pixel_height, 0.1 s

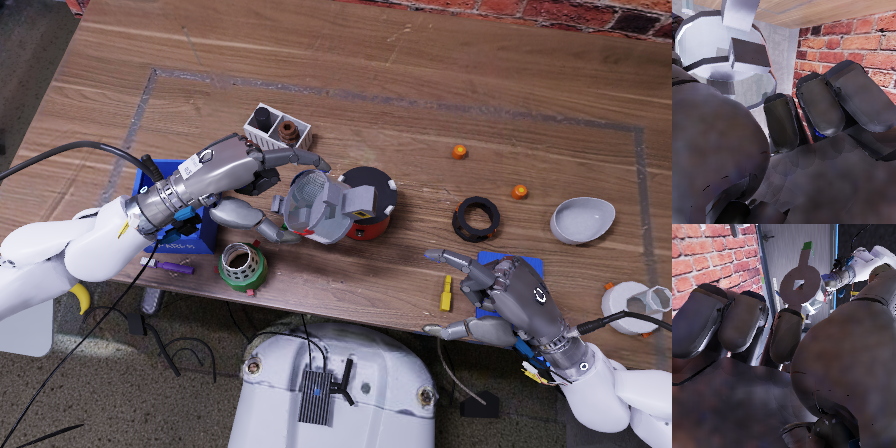R 134 624 142, -92 34 21, 1 56 -83, 92, tips -64 -112 232, -66 -220 232, -20 -138 138, 3 -141 131, 16 -149 122. L -42 574 252, 79 59 -14, 38 -31 87, 87, tips -82 123 214, -85 225 213, -36 150 119, -14 155 117, 2 161 108. Camera 810, 0 93 36, 100 0 0

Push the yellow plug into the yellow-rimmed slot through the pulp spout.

R446293184506496491495t500499500i500501500 L295189244504496511457
